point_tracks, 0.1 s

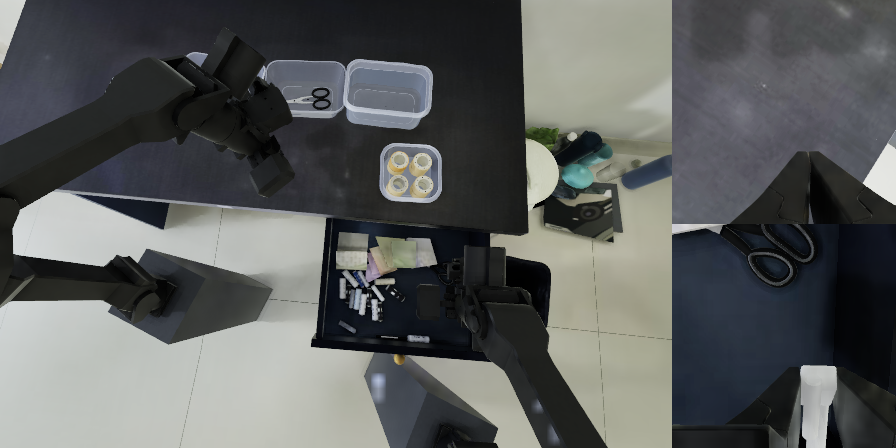R 254 150 660, 22 8 97, 98 2 -22, 10. L -104 -125 590, 39 10 92, 48 83 -29, 0. Camera 675, 0 -22 -98
0: (476.3, 310.0, 0.543)
1: (456.7, 299.2, 0.663)
2: (472.7, 300.2, 0.657)
10: (231.1, 129.0, 0.480)
11: (279.5, 157.7, 0.587)
12: (274.7, 149.0, 0.593)

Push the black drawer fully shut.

0: (497.4, 313.0, 0.477)
1: (471.1, 290.2, 0.596)
2: (483.0, 290.7, 0.593)
10: (236.0, 176.6, 0.473)
11: (282.8, 195.6, 0.582)
12: (276.1, 187.8, 0.588)
